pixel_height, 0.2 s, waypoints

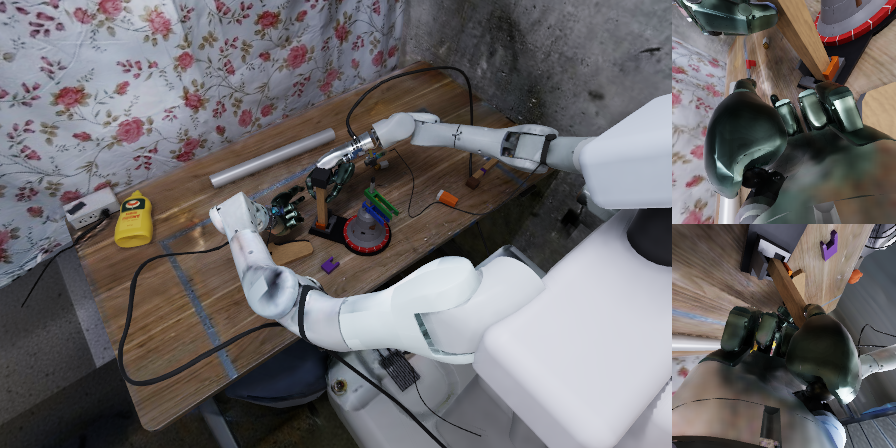R -41 863 714, -30 50 -82, 94 1 -34, 20, tips 43 -141 242, 43 -171 241, 37 -138 147, 59 -137 142, 72 -143 123. L -101 913 773, 74 2 67, -6 100 4, 34, tips -34 149 231, -32 194 230, -9 153 138, 12 156 132, 27 165 118. Camera 1002, 0 81 59, 100 0 0

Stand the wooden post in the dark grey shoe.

R323196138500501499480 L302194089500500500502t500500500i500499500r500500500
